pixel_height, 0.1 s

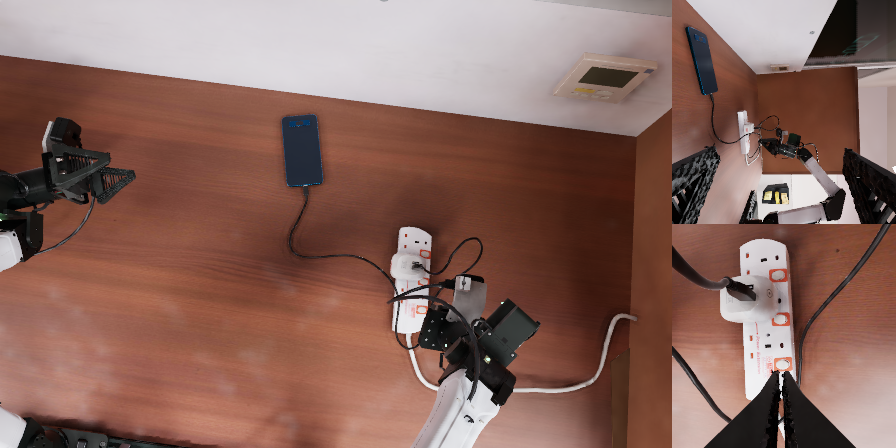R 176 876 70, -14 86 49, 96 25 -15, 0. L -362 752 292, 97 -3 24, -1 -100 -9, 88. Camera 963, 0 97 25, 100 0 0

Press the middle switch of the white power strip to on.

R438293079508497506500 L116168211
